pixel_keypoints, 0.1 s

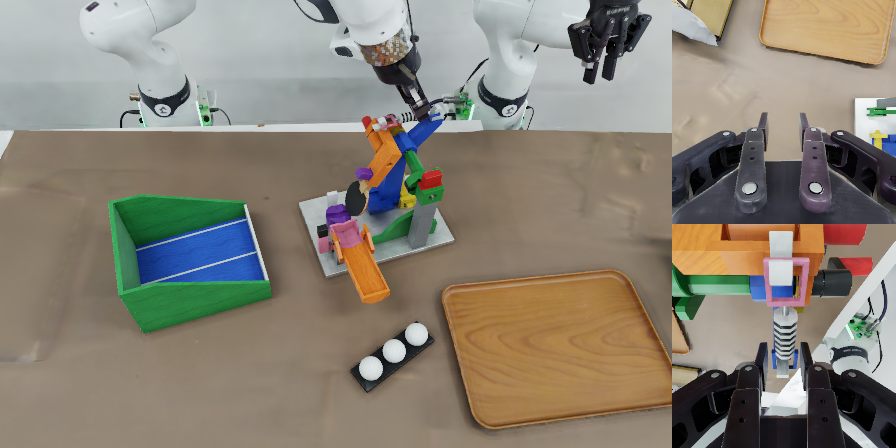R 147 -206 941, 40 40 83, -32 -78 53, 29. L 435 -248 874, 8 81 58, -95 24 -19, 31. Camera 896, 2 -58 -82

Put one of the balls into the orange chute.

R548228446576313453566288451 L758202491730321490757306499
